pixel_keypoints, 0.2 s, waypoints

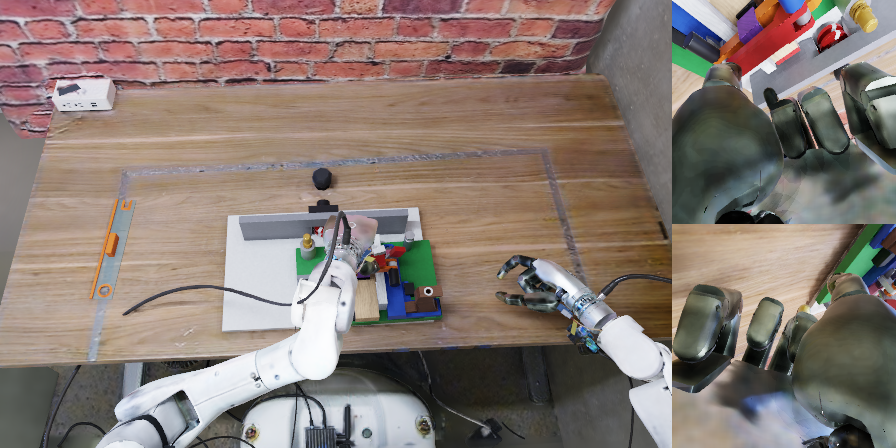R 333 125 1118, -89 6 45, -23 80 -55, 31, tips 41 -140 240, 43 -180 240, 32 -140 150, 53 -143 142, 67 -149 120. L 68 57 1072, 29 35 89, -13 -91 40, 34, tips -8 144 239, -7 188 237, 4 149 142, 22 154 132, 41 162 118. Camera 1123, 0 -48 -88

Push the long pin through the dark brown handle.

R739589496679572508675607506t500499500i500501500 L519512500533522501537565499t500500500i500500500r500500500l500500500
